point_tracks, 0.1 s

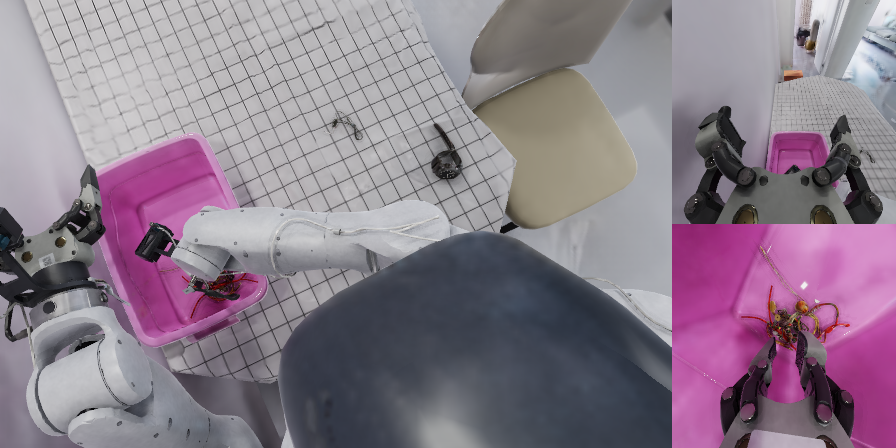R -261 93 963, -27 26 93, 40 -85 35, 27. L -361 -43 570, -43 -86 28, 90 -42 8, 121. Camera 1043, 0 -18 -98
0: (208.8, 258.2, 0.851)
1: (202.0, 279.8, 0.954)
2: (213.3, 259.4, 0.971)
10: (62.8, 277.4, 0.536)
11: (91.5, 164.5, 0.575)
12: (-19.7, 213.2, 0.564)

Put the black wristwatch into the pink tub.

0: (208.7, 258.6, 0.851)
1: (201.6, 280.6, 0.954)
2: (213.3, 259.7, 0.971)
10: (62.9, 277.4, 0.536)
11: (91.7, 164.5, 0.575)
12: (-19.5, 213.1, 0.564)
